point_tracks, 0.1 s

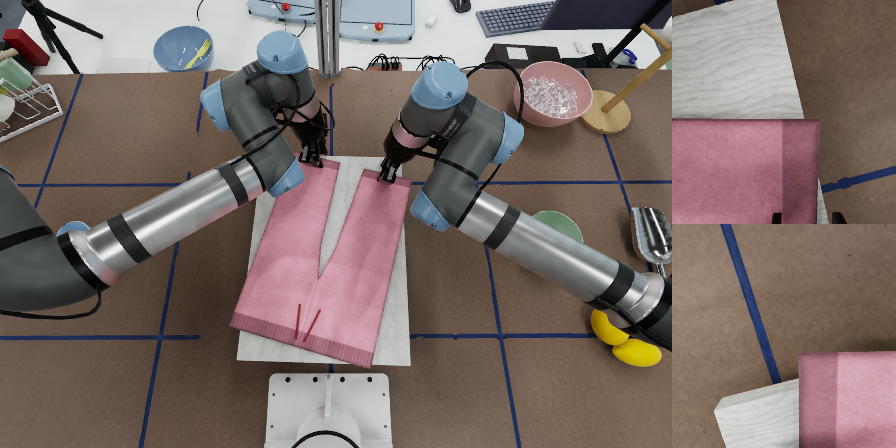R 119 -129 796, -16 30 94, -28 90 -33, 39. L -39 -168 811, 17 38 91, 27 -91 32, 38. Camera 797, 0 -34 -94
0: (400.7, 146.8, 0.683)
1: (386.5, 162.2, 0.806)
2: (381.1, 182.2, 0.786)
10: (308.7, 126.5, 0.701)
11: (323.8, 148.0, 0.820)
12: (317.2, 167.3, 0.801)

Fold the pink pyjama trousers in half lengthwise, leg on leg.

0: (400.9, 146.1, 0.681)
1: (384.8, 168.2, 0.797)
2: (383.0, 175.1, 0.791)
10: (308.5, 126.5, 0.701)
11: (321.5, 154.2, 0.813)
12: (319.2, 160.9, 0.807)
